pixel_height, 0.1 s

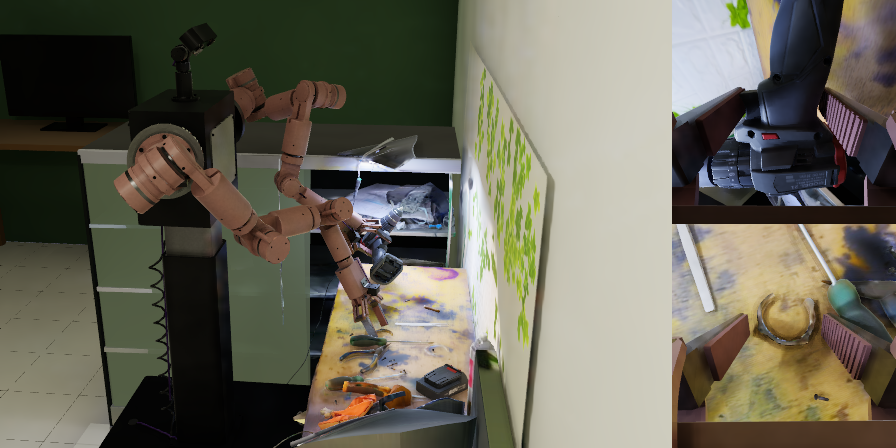R 110 914 1714, 44 88 -19, -42 1 -91, 64. L 128 801 2002, 76 61 21, -65 74 18, 63. Camera 931, 0 34 94, 100 0 0

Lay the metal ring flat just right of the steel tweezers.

R380332010500500500499 L381247130500500500478
